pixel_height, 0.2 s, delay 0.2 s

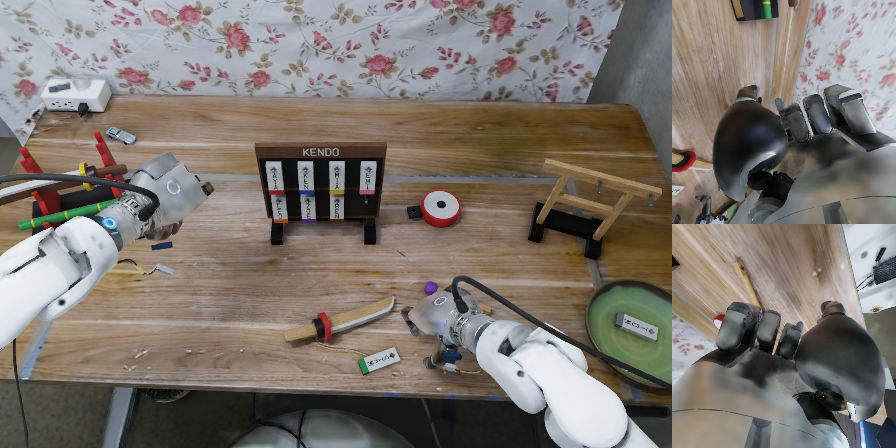R 147 822 325, -20 98 -7, 23 -2 -97, 42, tips 28 -133 248, 28 -185 247, 29 -143 144, 51 -138 138, 63 -148 117. L -246 663 497, -29 80 52, 52 -32 79, 34, tips -45 148 230, -43 192 230, -14 157 133, 6 160 130, 24 168 117. Camera 877, 0 82 57, 100 0 0

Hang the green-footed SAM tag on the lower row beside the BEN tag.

R384352050500489506503t500500500i500500500l500500500 L142200221488476486499t500500500i500499500
